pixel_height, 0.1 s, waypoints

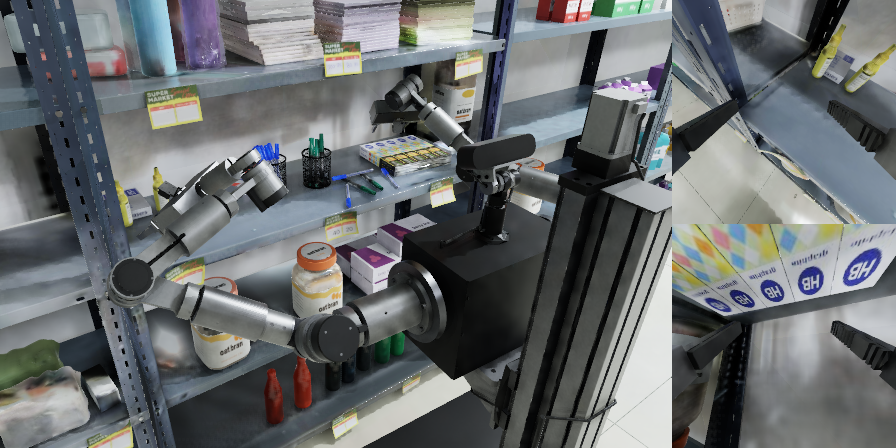R 171 552 1621, -13 66 74, -98 1 -19, 92. L -380 527 951, -72 59 35, 32 -16 93, 92. Base. Camera 638, 0 49 87, 100 0 0

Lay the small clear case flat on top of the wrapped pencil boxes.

R388128087500500500500 L157221111500500500500 B510500498
